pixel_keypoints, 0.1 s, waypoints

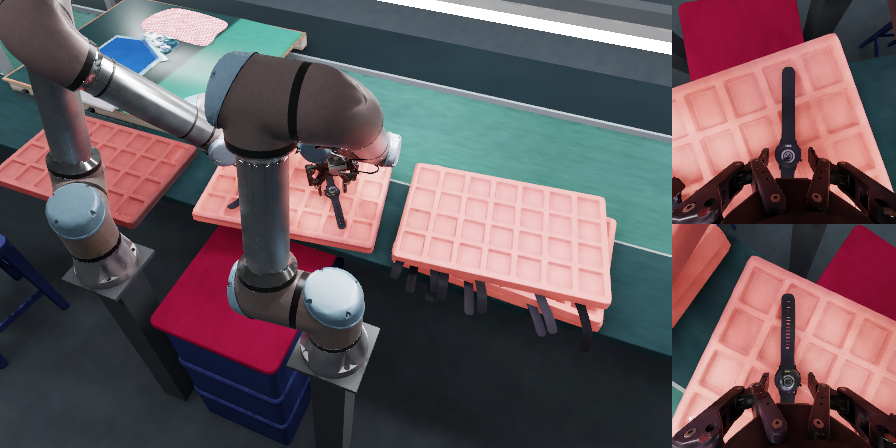R -11 -95 1379, -1 65 76, -98 14 -12, 64. L -213 -133 1412, -1 64 77, -84 -42 35, 65. Camera 1028, 0 -65 -76

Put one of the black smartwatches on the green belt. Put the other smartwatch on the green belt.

R496401500504448498488450501 L421383500420426495432435505
